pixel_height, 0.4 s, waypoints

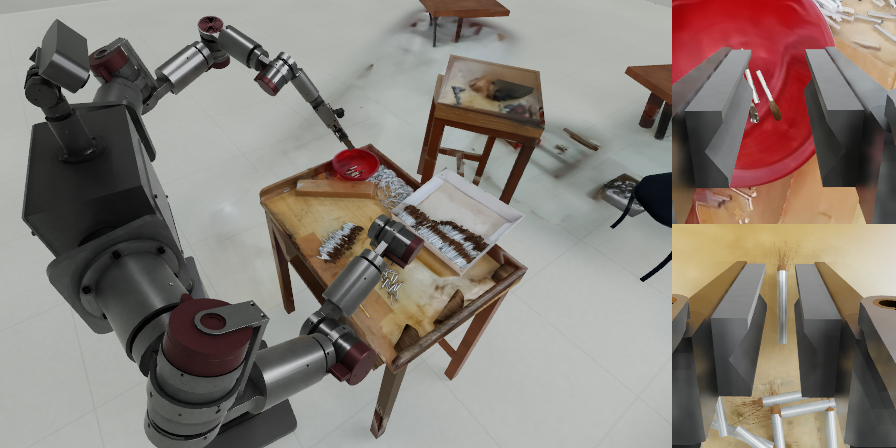R 178 899 706, 24 87 44, 88 0 -48, 12. L 44 746 1090, 53 85 10, 29 -7 -95, 21. Camera 917, 0 73 69, 100 0 0

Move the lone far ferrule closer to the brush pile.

R394258019500500500488 L348144171500500500501
